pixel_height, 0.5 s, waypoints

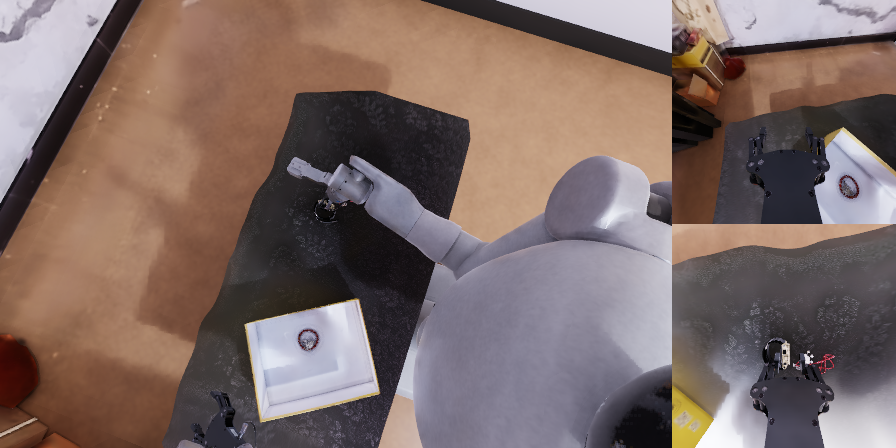R -28 946 252, -24 96 14, 49 0 87, 34. L -285 793 -280, -71 59 38, 48 2 87, 69. Camera 1021, 0 98 18, 100 0 0

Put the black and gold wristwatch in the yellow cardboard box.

R326202061500500500501 L207412228500500500500
